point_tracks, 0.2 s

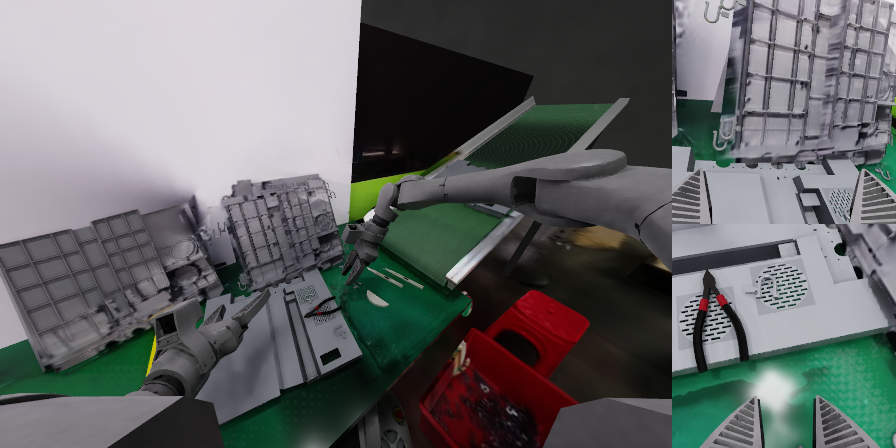R 40 197 695, -41 83 37, -23 -49 84, 42. L -243 206 502, -1 -12 99, 94 -34 -3, 119. Base. Camera 603, 2 -87 -50
0: (361.8, 252.0, 0.650)
1: (349.2, 283.6, 0.669)
2: (344.6, 271.3, 0.721)
10: (217.2, 332.6, 0.383)
11: (269.1, 292.8, 0.500)
12: (221.1, 309.6, 0.505)
base: (0.000, 0.000, 0.000)

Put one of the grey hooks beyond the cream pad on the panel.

0: (370.8, 247.2, 0.676)
1: (357.1, 277.1, 0.697)
2: (353.1, 265.2, 0.751)
10: (217.1, 332.6, 0.383)
11: (269.1, 292.8, 0.500)
12: (221.1, 309.7, 0.505)
